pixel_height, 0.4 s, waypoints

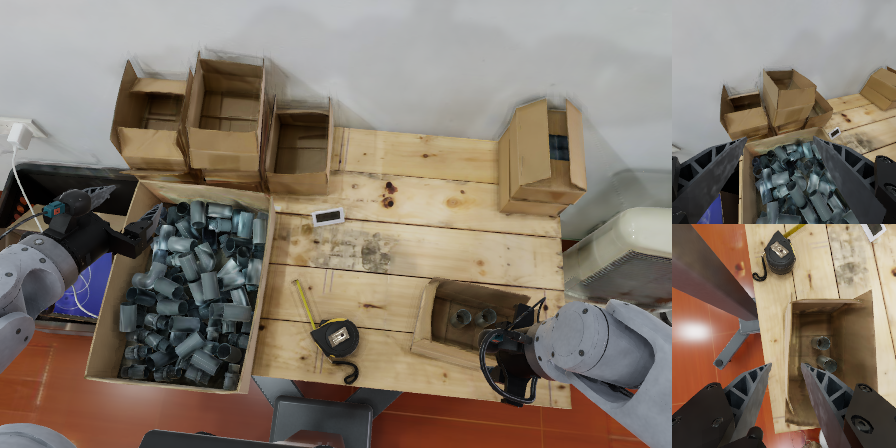R 238 790 75, -24 97 6, 26 0 97, 33. L -298 658 283, 30 57 77, 93 0 -36, 78. Camera 942, 0 94 35, 100 0 0

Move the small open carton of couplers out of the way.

R460357069500500500499
